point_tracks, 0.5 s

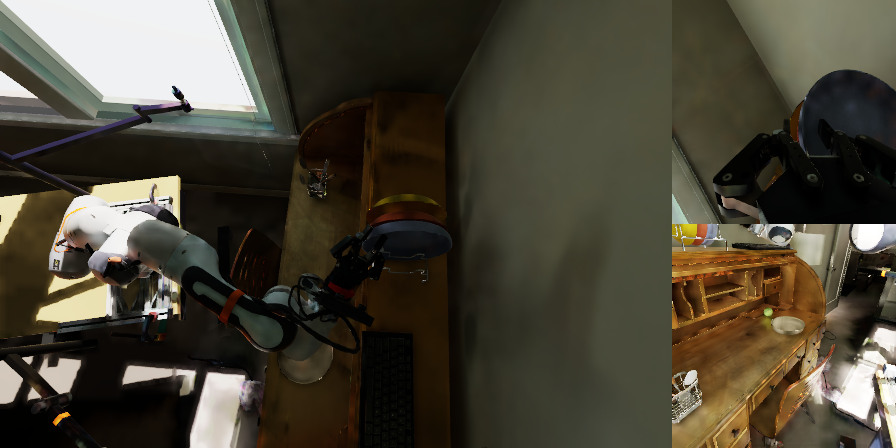R 90 24 693, 54 -83 -12, 80 46 40, 38. Camera 1270, 0 -28 -96
0: (346.7, 277.4, 0.707)
1: (365.8, 228.7, 0.681)
2: (384.8, 240.1, 0.704)

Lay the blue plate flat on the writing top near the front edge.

0: (345.0, 277.0, 0.705)
1: (370.5, 232.0, 0.688)
2: (377.1, 236.0, 0.695)
